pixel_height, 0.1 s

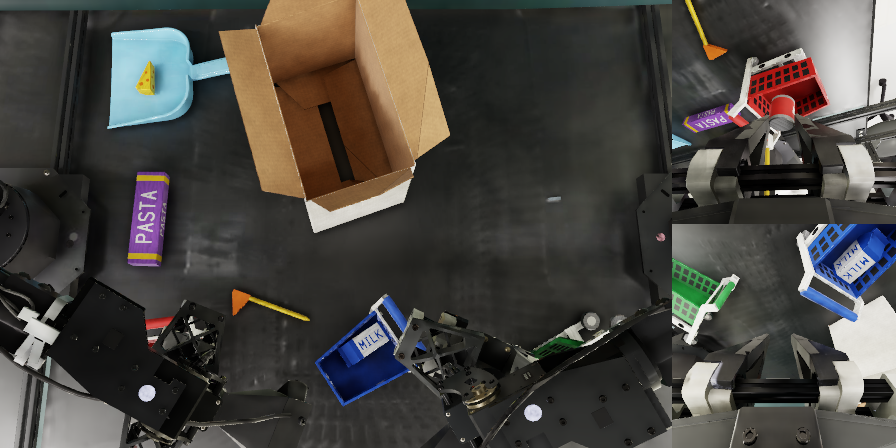R 122 627 23, 10 95 29, -90 -4 43, 23. L -190 640 -8, -29 96 7, -34 -3 -94, 23. Camera 802, -3 97 24, 100 3 0

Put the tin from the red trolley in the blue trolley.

R482354169492468490501 L195377171498522496495
